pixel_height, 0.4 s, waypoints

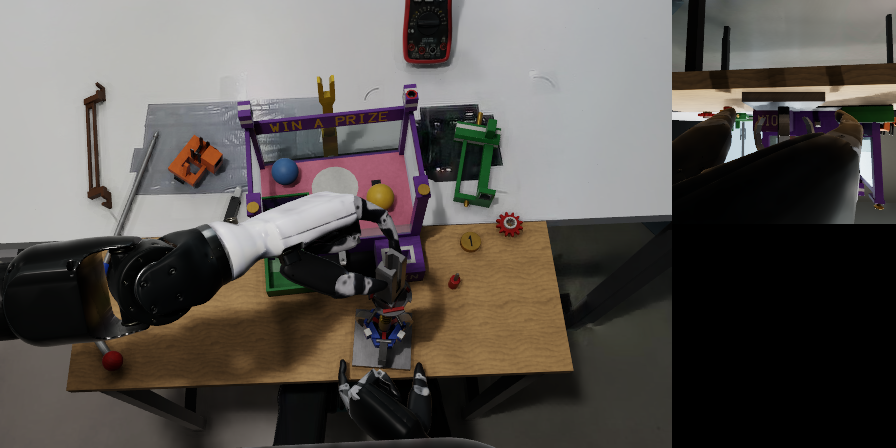R 38 848 159, 7 51 86, -100 0 8, 90, tips -5 63 170, -5 167 175, -16 97 119, -34 98 119, -51 98 109. L 37 572 201, 77 53 -36, 46 -8 88, 25, tips -14 94 170, -15 145 177, 1 103 122, 22 107 121, 38 110 118. Camera 872, -3 92 40, 100 3 0

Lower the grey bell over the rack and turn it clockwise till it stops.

R382366019500500499505t500500500i500500500m500500500r500500500 L390275285502500504475i500500500m500500500
